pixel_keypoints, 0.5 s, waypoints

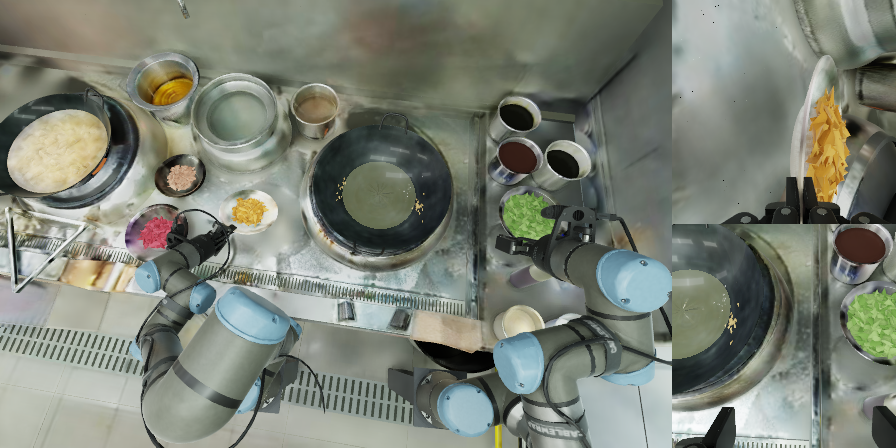R 409 37 759, 4 -15 99, 100 9 -3, 88. L -335 16 1101, 41 -41 82, 33 -77 -55, 5. Camera 1207, 0 -35 -94

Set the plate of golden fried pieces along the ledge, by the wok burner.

L380550454409519456409524453
